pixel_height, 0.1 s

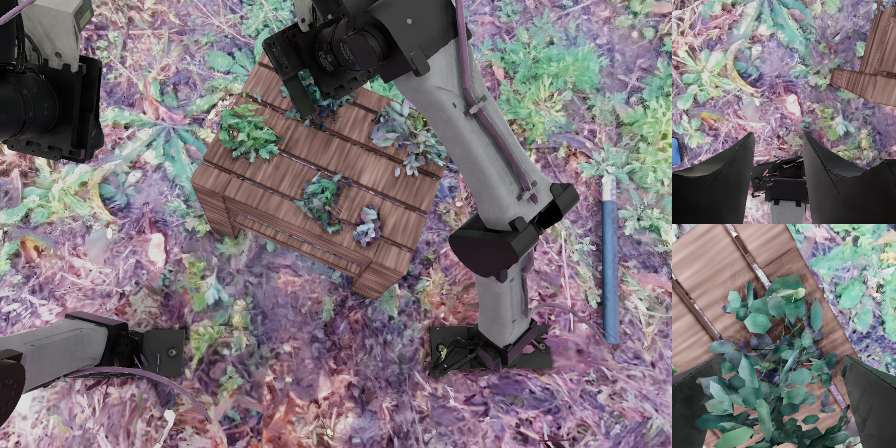R 17 596 362, -34 85 39, 81 5 59, 87. L -253 512 246, 7 85 53, 98 5 -21, 36. Camera 850, 6 96 27, 100 -6 0

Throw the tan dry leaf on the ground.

R327085272504500503501 L080132338500500500499
